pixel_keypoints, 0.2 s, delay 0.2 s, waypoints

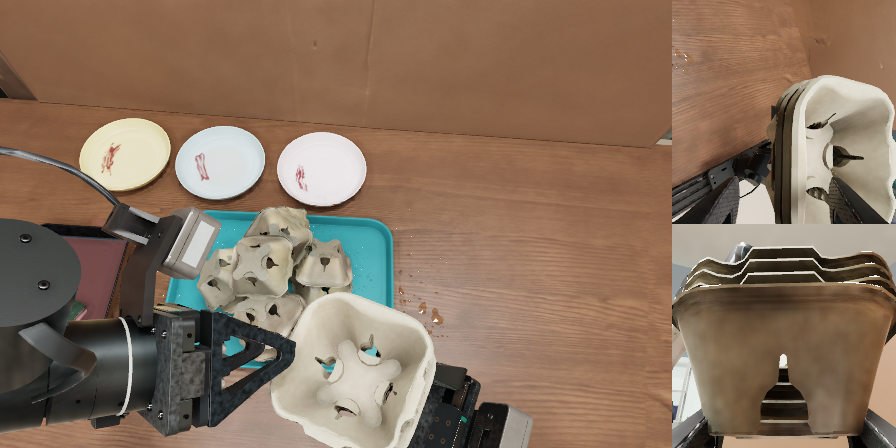R 33 141 402, -69 -55 -48, 40 -83 39, 59. L -53 93 360, 79 6 60, 61 -6 -79, 43. Camera 847, 2 -47 -88

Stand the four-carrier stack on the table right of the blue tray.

R620822501522814505555688499 L301701567485702544440682549
